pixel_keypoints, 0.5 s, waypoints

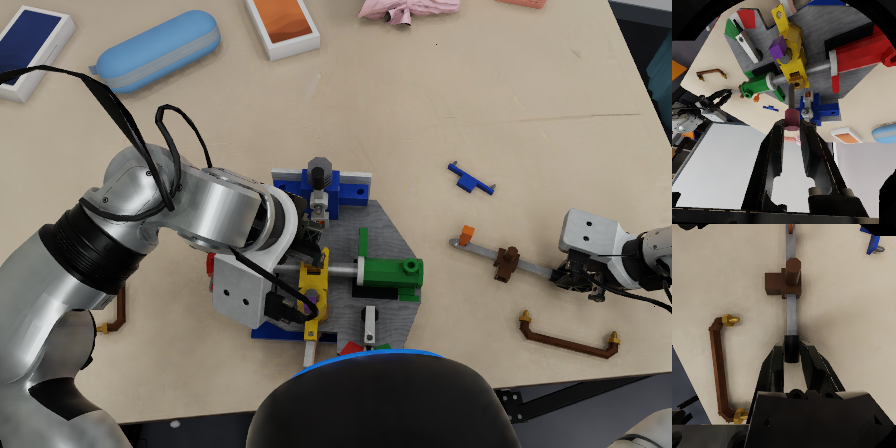R 298 68 731, -45 24 86, 36 -83 43, 17. L -30 9 555, 33 11 94, -87 -34 35, 16. Camera 696, 0 -46 -89

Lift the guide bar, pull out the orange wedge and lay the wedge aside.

R811551500724588505727568495 L430503506469500503486514516
